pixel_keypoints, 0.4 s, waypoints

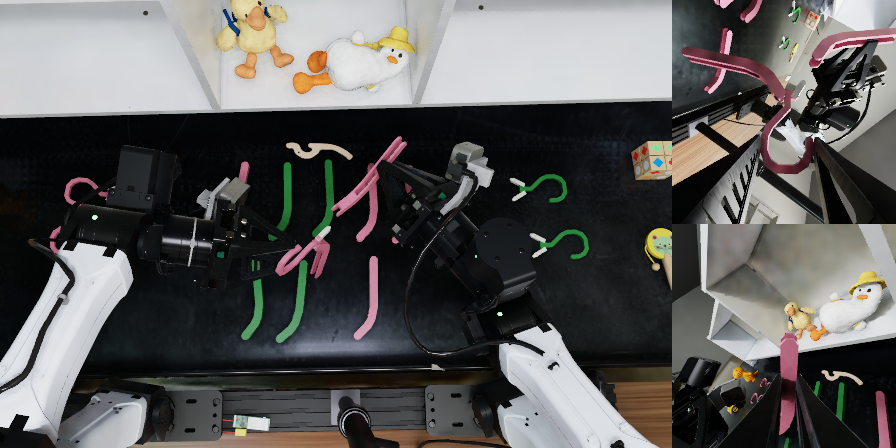R 66 -69 712, -63 -73 27, 58 -21 79, 11. L -69 37 702, 95 15 27, 30 -62 -72, 46. Camera 891, 1 -24 -97

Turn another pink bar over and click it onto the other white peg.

R618527499547428505554424493 L347525500448537524443552477
